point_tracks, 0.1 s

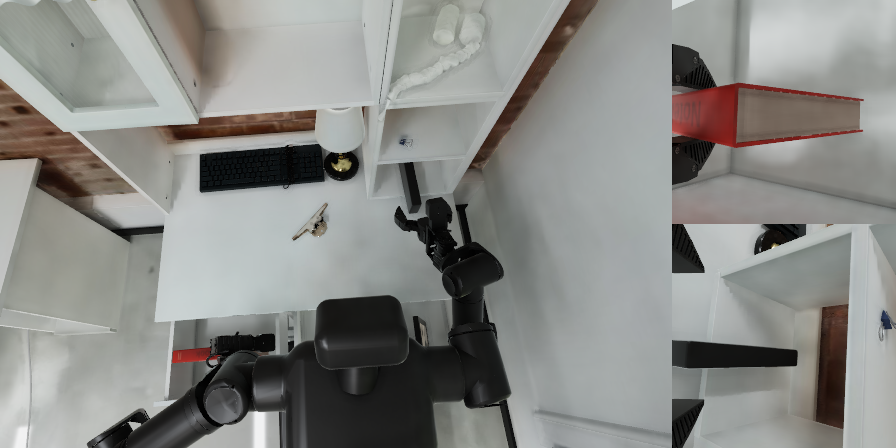R 246 -64 1169, -17 -53 83, 98 -20 7, 108. L -352 399 1162, -44 33 84, 8 94 -33, 37. Camera 1199, -2 -36 -93
0: (429.3, 224.1, 1.069)
1: (395.0, 207.6, 1.164)
2: (434.5, 199.6, 1.173)
10: (230.3, 350.9, 1.061)
11: (222.3, 362.4, 1.153)
12: (222.7, 342.9, 1.171)

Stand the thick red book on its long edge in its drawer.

10: (243.6, 350.6, 1.098)
11: (230.2, 359.3, 1.185)
12: (230.5, 345.5, 1.199)
